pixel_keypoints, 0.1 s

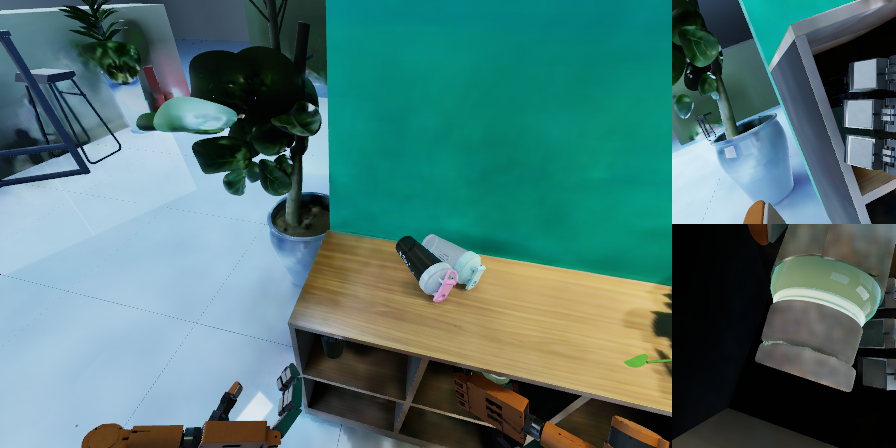R 464 428 825, 80 -25 54, 45 84 -29, 83, tips -131 -41 141, -187 -136 129, -165 -167 126, -138 -191 113. L -217 410 744, -26 -60 76, 90 -44 -4, 81, tips -133 51 135, -174 143 126, -149 171 125, -122 196 113. Base. Camera 935, 0 -77 -63

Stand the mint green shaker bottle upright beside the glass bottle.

R637773479650709480672760483t500499500i503502501m502501501r502501501 L418819500432727500399750500t500500500i500500500m500500500r500500500 B500500500
